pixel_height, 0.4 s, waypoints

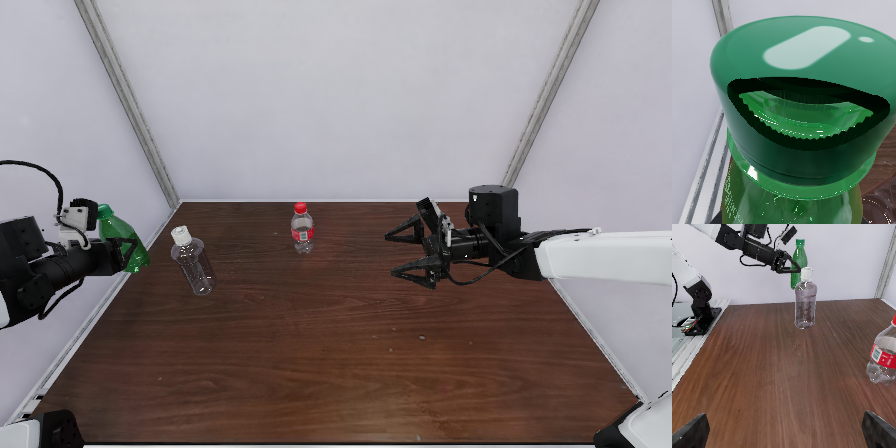R 110 377 373, -98 20 2, 2 1 100, 92. L -461 411 434, 4 40 92, 100 -5 -3, 53. Camera 575, 0 63 77, 100 0 0

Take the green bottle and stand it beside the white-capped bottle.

R394253197500500500501 L129260113503500503495
